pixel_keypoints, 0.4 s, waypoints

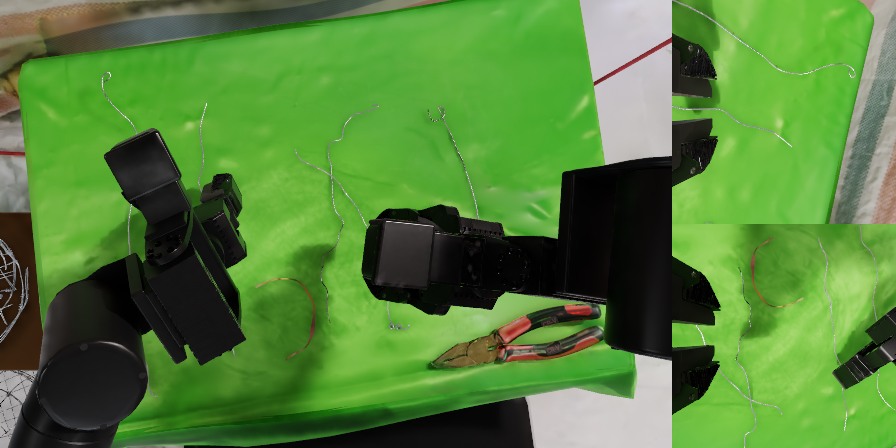R 46 32 689, -49 -1 87, 12 -99 5, 19. L -160 -33 734, -19 -38 90, 91 -41 2, 19. Camera 773, -1 -6 -100

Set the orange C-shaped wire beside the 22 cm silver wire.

R502600541453613540458556540 L247503357311427378268427380
